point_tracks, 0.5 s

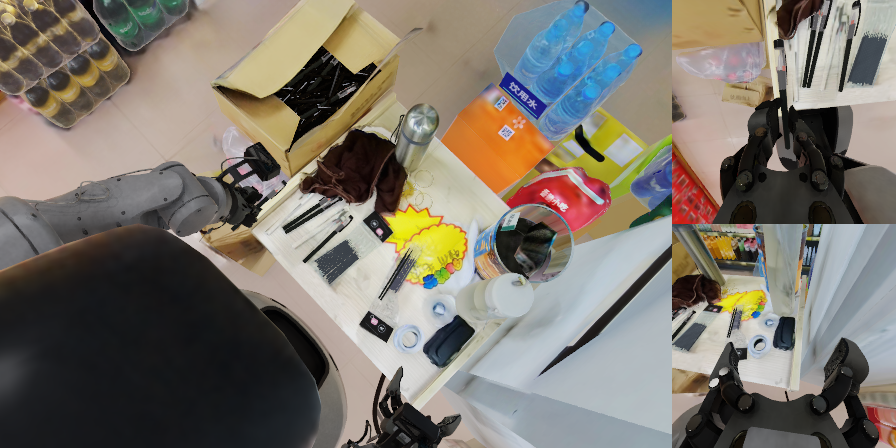R 172 297 909, 60 -70 40, 78 61 -11, 121. L -164 -32 1010, 31 3 95, 64 73 -23, 7. Camera 1083, -1 -19 -98
0: (394.6, 446.2, 0.861)
1: (400.2, 363.4, 0.917)
2: (462.9, 413.8, 0.901)
10: (222.9, 204.5, 0.896)
11: (258.6, 213.1, 1.007)
12: (250.4, 203.3, 1.013)

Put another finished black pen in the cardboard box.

10: (200.6, 153.6, 0.887)
11: (241.2, 170.5, 0.994)
12: (235.6, 163.6, 1.001)
